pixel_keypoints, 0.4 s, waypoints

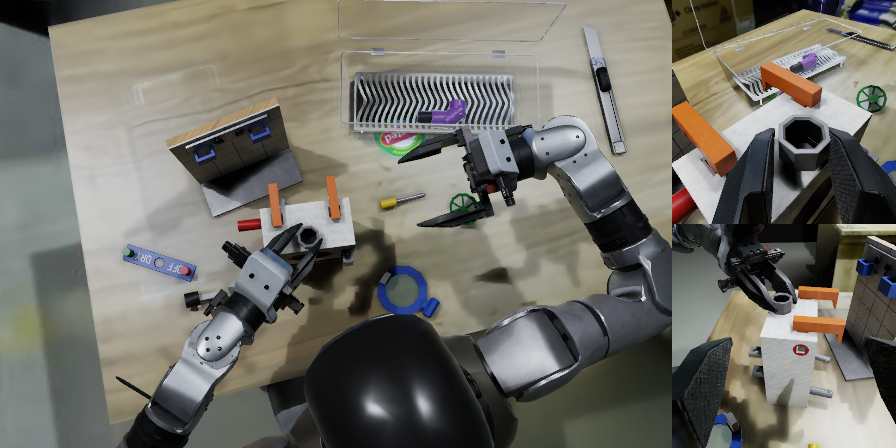R 94 -37 758, -95 29 9, -27 -95 17, 72. L -34 16 792, 58 -71 40, 79 60 -9, 26. Camera 931, 0 -17 -99

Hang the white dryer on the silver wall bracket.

R681407500593512500568394501 L406632462478522465464507462
